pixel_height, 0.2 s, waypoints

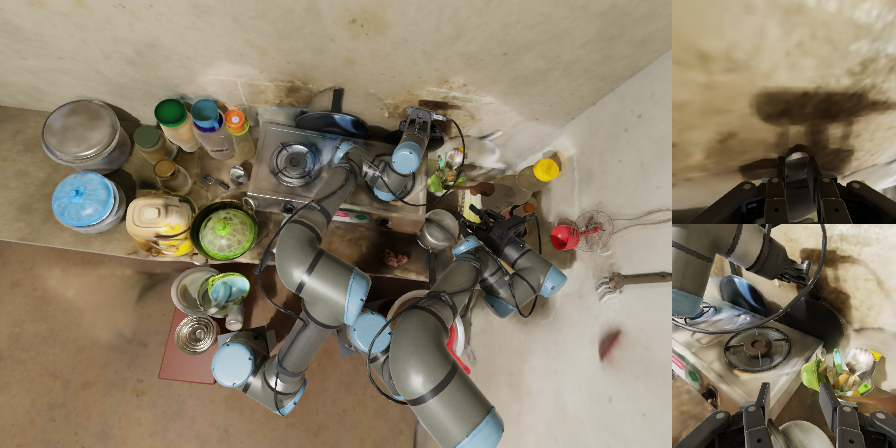R 502 923 315, -41 47 78, 88 0 47, 50. L 394 925 632, 42 50 76, 91 -25 -34, 24. Camera 1222, 10 96 27, 99 -10 0

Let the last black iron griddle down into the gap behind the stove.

R465212300500499501500 L423122291499500500476
